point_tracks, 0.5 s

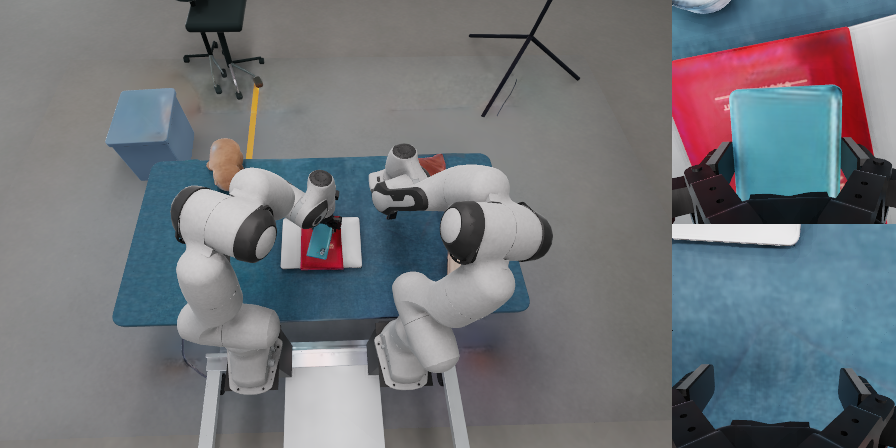R 195 -64 1316, -1 46 89, -5 -89 46, 85. L -48 16 1326, -1 46 89, 98 17 -8, 71. Camera 1253, 1 -46 -89
0: (393.0, 189.6, 1.209)
1: (389.7, 219.3, 1.292)
2: (386.3, 195.2, 1.340)
10: (322.5, 212.6, 1.220)
11: (335.0, 230.3, 1.322)
12: (311.5, 226.1, 1.329)

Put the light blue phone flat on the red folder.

0: (393.0, 189.6, 1.209)
1: (389.7, 219.3, 1.292)
2: (386.3, 195.1, 1.340)
10: (322.4, 215.7, 1.243)
11: (330.2, 231.9, 1.347)
12: (315.9, 229.4, 1.351)
